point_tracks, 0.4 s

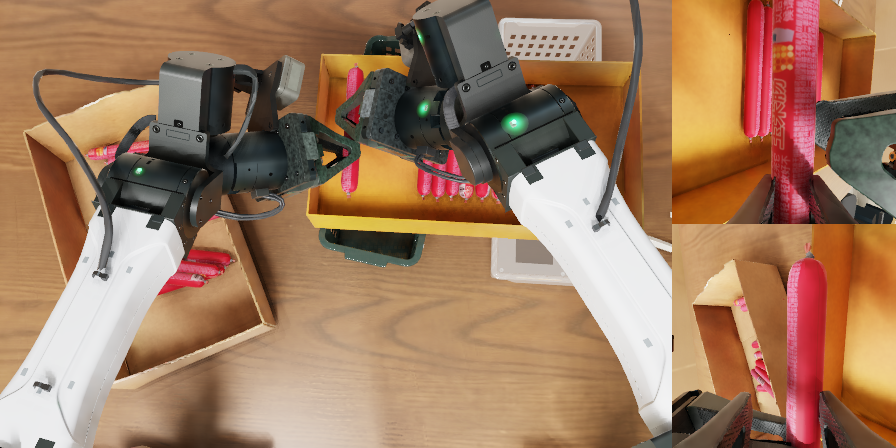R 22 -107 681, -61 -10 79, 76 18 62, 34. L 10 -74 689, 82 -13 56, 54 -17 -82, 16. Camera 875, -9 -21 -97
0: (442.2, 117.9, 0.587)
1: (337.1, 113.3, 0.664)
2: (375.6, 127.8, 0.698)
10: (243.5, 162.8, 0.622)
11: (355.5, 149.0, 0.675)
12: (336.4, 158.0, 0.704)

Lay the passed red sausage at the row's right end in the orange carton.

0: (440.1, 117.4, 0.596)
1: (337.9, 114.1, 0.675)
2: (376.5, 129.0, 0.708)
10: (243.6, 162.2, 0.620)
11: (354.8, 149.5, 0.674)
12: (339.6, 156.5, 0.698)
